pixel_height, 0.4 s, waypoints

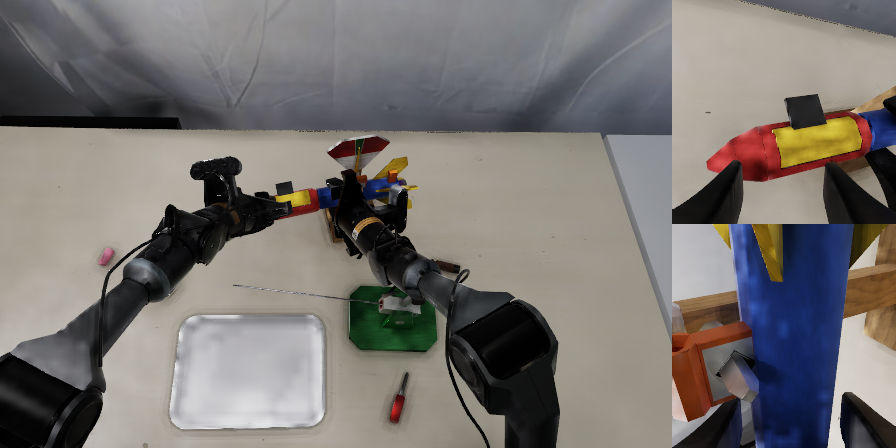R 35 804 500, -38 47 80, 10 88 -47, 51. L -97 746 444, 29 71 64, 94 -34 -5, 41. Camera 926, 4 88 48, 100 -4 0

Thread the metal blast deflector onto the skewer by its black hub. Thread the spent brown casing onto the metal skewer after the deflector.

R343206136500500501509 L229217159513481491501
